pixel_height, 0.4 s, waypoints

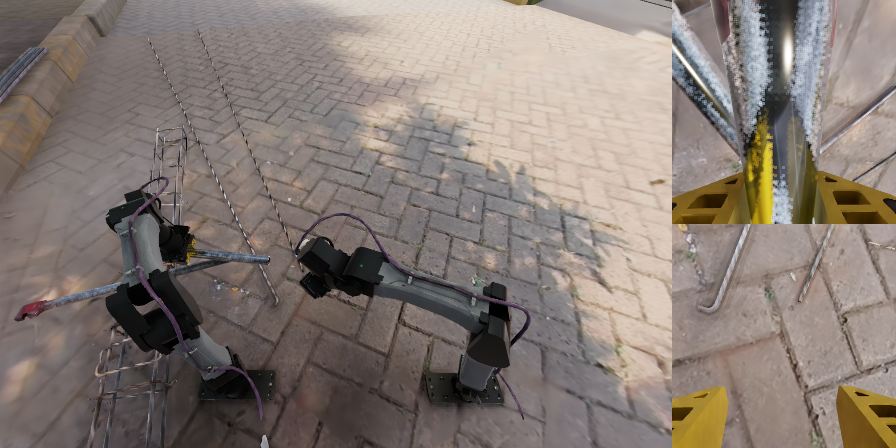R -53 641 344, -39 79 46, 66 -10 74, 51. L -434 663 426, 1 97 25, 9 -25 96, 26. Camera 853, 0 78 63, 100 0 0

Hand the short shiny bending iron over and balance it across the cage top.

R323271237502500505501 L161267185492483500474
